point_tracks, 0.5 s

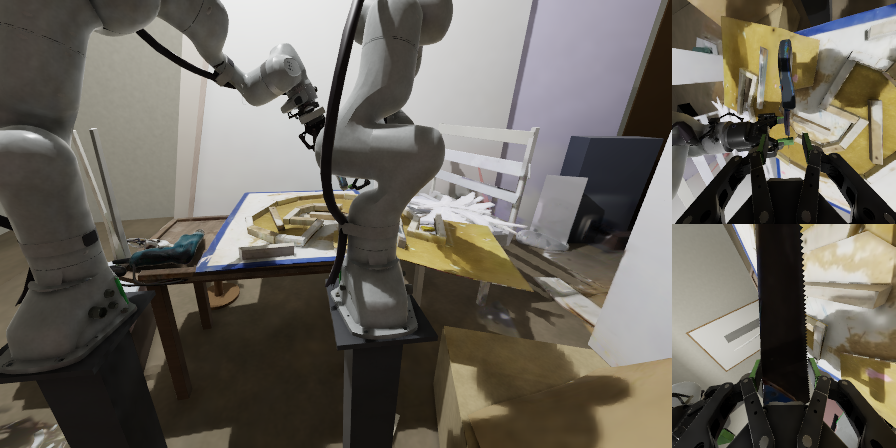R 9 -163 1089, -87 50 1, 50 87 1, 73. L -24 -250 1002, 43 84 32, -90 44 5, 57. Camera 414, 0 -93 -36
0: (366.1, 164.6, 1.087)
1: (332.3, 169.9, 1.088)
2: (344.6, 191.4, 1.089)
10: (313.2, 118.6, 0.963)
11: (319.0, 156.9, 1.004)
12: (339.0, 146.9, 1.000)

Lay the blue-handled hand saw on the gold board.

0: (366.0, 164.5, 1.085)
1: (334.9, 174.8, 1.086)
2: (341.9, 186.7, 1.087)
10: (317.2, 128.6, 0.974)
11: (322.6, 166.1, 1.016)
12: (342.3, 156.5, 1.011)
